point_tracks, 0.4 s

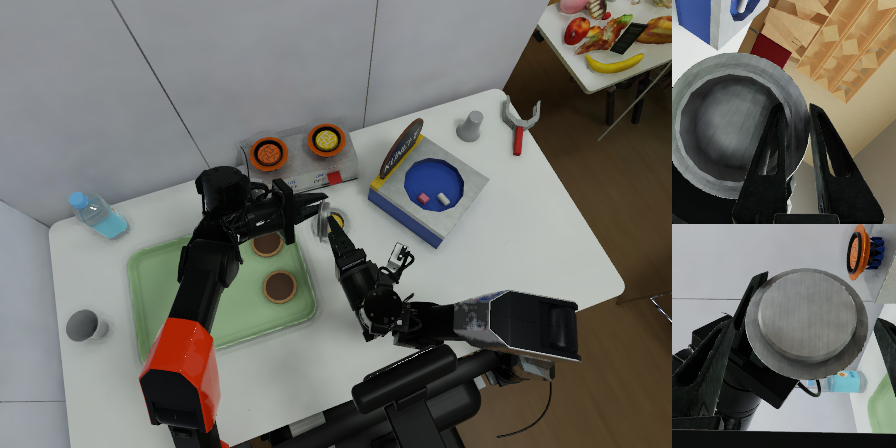R -7 19 731, -42 -85 33, 1 36 93, 86. L -30 -36 721, 86 -26 44, 4 -82 -57, 14. Camera 903, 0 -36 -93
0: (361.6, 295.1, 0.692)
1: (331.5, 223.9, 0.681)
2: (332.3, 243.7, 0.780)
10: (254.8, 221.2, 0.668)
11: (319.3, 195.2, 0.712)
12: (319.0, 211.5, 0.731)

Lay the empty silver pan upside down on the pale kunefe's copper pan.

0: (356.1, 284.0, 0.701)
1: (326.4, 213.3, 0.690)
2: (328.7, 234.4, 0.791)
10: (254.8, 221.2, 0.668)
11: (319.2, 198.6, 0.716)
12: (319.0, 208.2, 0.727)
